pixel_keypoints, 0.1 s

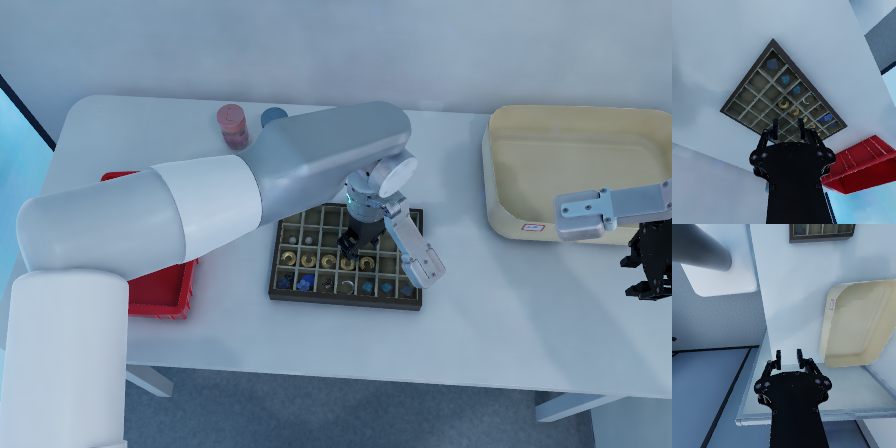R 353 59 634, 0 45 89, 7 -89 45, 30. L 43 34 846, 0 45 89, -76 58 -29, 33. Camera 862, 0 -45 -89

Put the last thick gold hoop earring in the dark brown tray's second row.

R855508500802608499795544502 L526473502509546500536511503
